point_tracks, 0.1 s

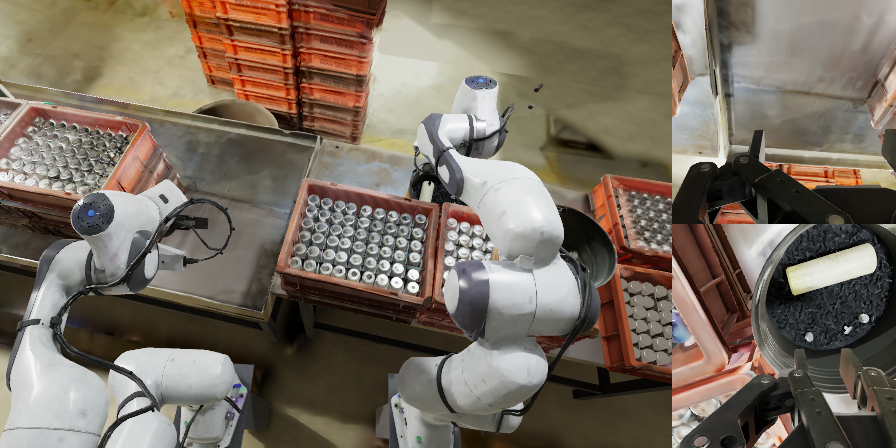R 330 -130 1083, 5 52 85, 54 -73 41, 30. L -376 -3 918, 2 4 100, -100 -7 3, 88. Camera 1192, 1 -49 -87
0: (457.7, 152.0, 0.981)
1: (444.6, 185.9, 1.073)
2: (451.7, 174.2, 1.094)
10: (161.1, 220.6, 0.798)
11: (163.7, 221.5, 0.919)
12: (206.6, 224.4, 0.916)

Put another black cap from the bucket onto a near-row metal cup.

0: (459.9, 147.4, 1.011)
1: (447.7, 181.8, 1.099)
2: (457.9, 172.8, 1.116)
